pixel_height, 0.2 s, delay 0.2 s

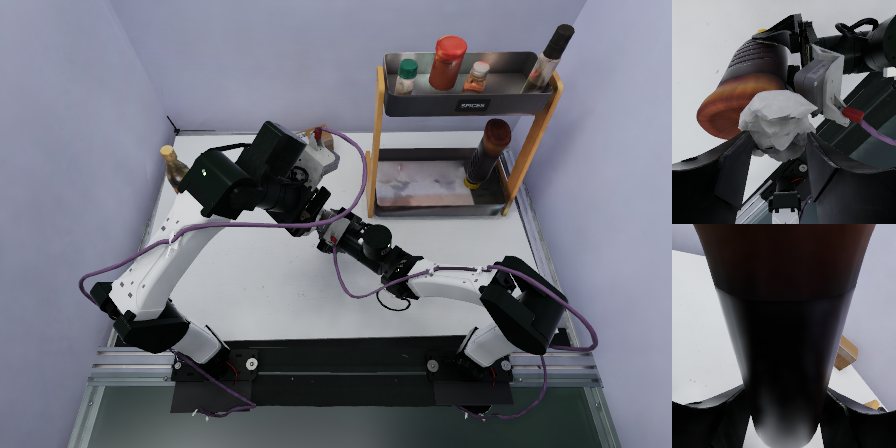R -23 771 465, -76 10 65, 53 -50 69, 54. L -62 616 384, 46 79 42, 67 0 -74, 49. Camera 949, 0 86 51, 100 0 0

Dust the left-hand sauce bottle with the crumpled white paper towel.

R325217194505500506460 L294205341502490499457
